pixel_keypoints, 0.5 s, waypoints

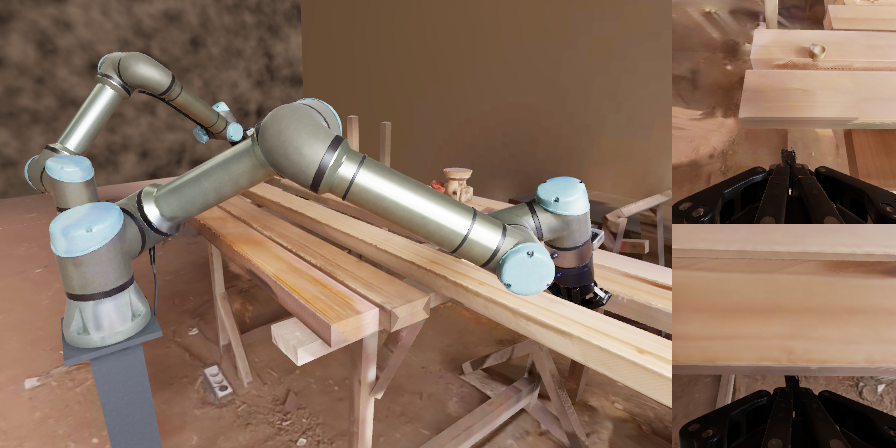R 500 180 848, 42 74 52, 57 23 -79, 1. L -380 -268 1928, 42 74 53, 57 24 -79, 1. Camera 463, 0 -94 -34

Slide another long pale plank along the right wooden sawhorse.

R733571500737628497743632503 L415403520428434522427434518
